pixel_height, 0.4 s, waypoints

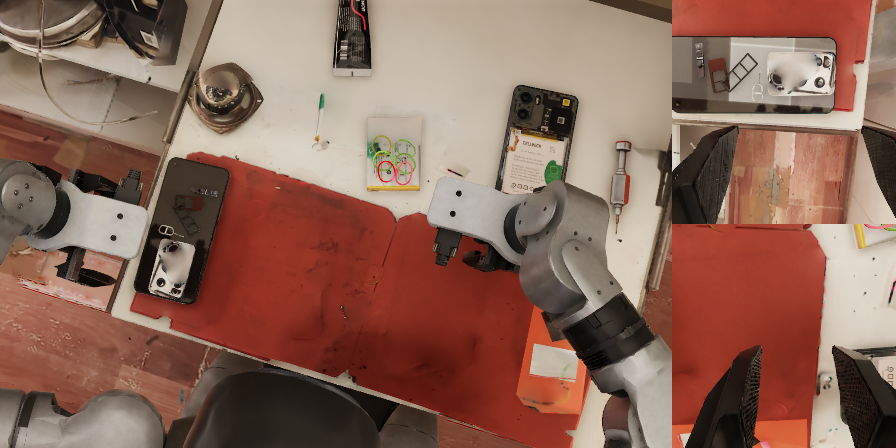R 145 859 149, -29 95 8, 30 1 95, 38. L -217 838 141, 36 93 -9, -23 -1 -97, 71. Camera 932, 0 98 19, 100 0 0

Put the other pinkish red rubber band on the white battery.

done
